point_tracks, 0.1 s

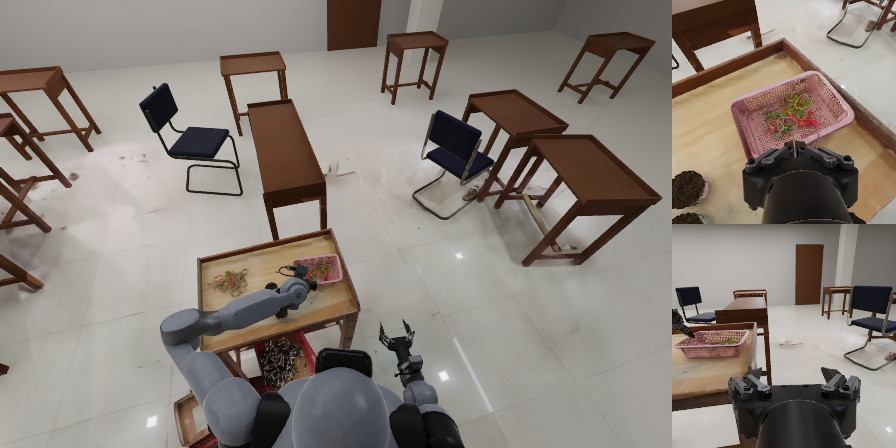R 221 386 1149, -13 -54 83, 99 -8 10, 90. L -108 256 1303, 14 7 99, 97 19 -16, 3. Camera 1427, 1 -66 -75
0: (401.4, 348.9, 1.049)
1: (378.3, 323.3, 1.144)
2: (405.3, 320.1, 1.155)
10: (305.3, 284.9, 1.184)
11: (314.5, 281.8, 1.301)
12: (309.5, 280.6, 1.305)

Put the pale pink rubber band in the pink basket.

10: (307.3, 277.1, 1.209)
11: (316.1, 274.8, 1.325)
12: (311.7, 273.7, 1.329)
